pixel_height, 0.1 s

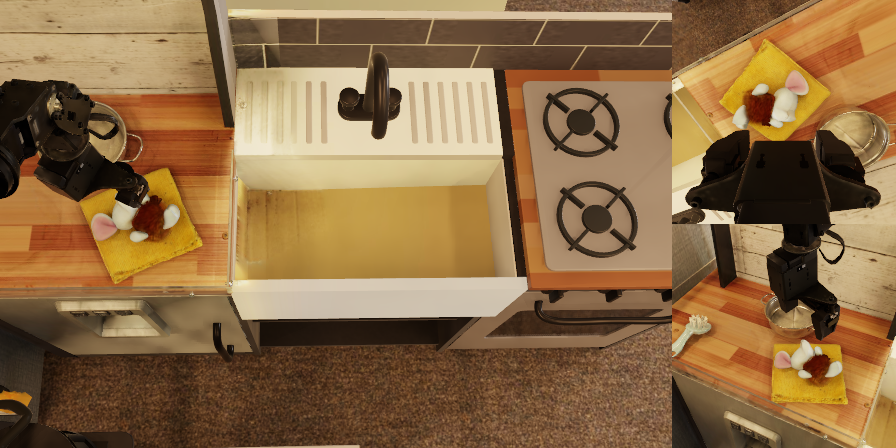R -199 605 264, 4 100 8, -91 0 41, 55. Camera 711, 4 94 35, 100 -4 0

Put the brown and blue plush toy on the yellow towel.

done
